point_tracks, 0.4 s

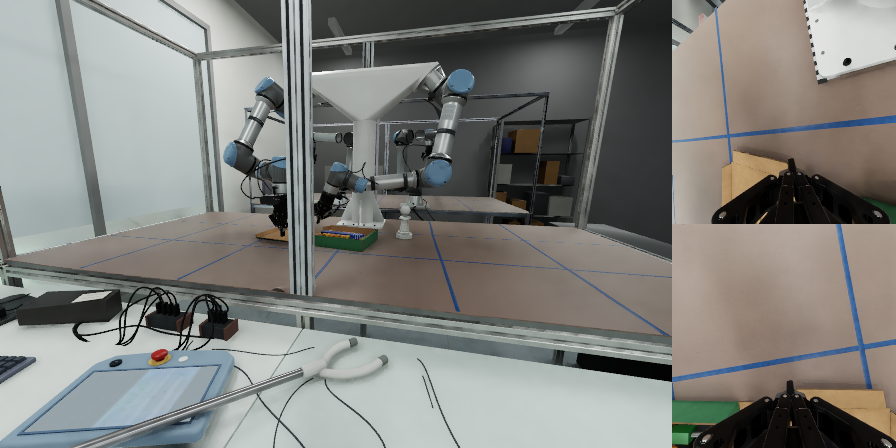R -231 42 1240, -1 98 18, -91 -8 40, 0. L -94 -14 1528, -36 86 35, 84 47 -29, 0. Camera 341, 0 -98 -20
0: (282.0, 206.1, 1.219)
1: (284.6, 233.9, 1.236)
2: (280.7, 233.5, 1.244)
10: (326.3, 201.3, 1.486)
11: (319.9, 222.2, 1.525)
12: (316.8, 220.5, 1.531)

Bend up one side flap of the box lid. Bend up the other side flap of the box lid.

0: (274.2, 207.2, 1.230)
1: (276.5, 234.9, 1.244)
2: (272.7, 234.4, 1.252)
10: (320.5, 202.0, 1.506)
11: (314.7, 222.5, 1.549)
12: (311.7, 220.8, 1.555)
